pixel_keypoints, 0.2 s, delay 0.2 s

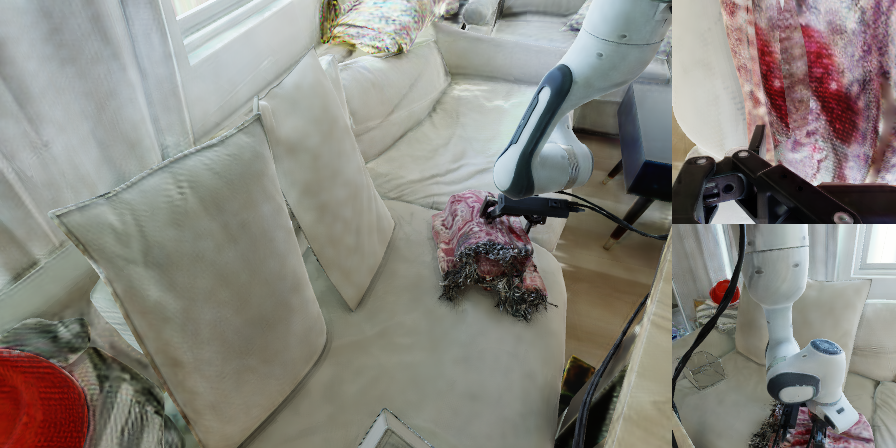R 440 20 1049, 5 73 68, -98 -10 18, 87. Camera 845, -5 -72 -69

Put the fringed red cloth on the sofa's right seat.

R677467522679520525653516516
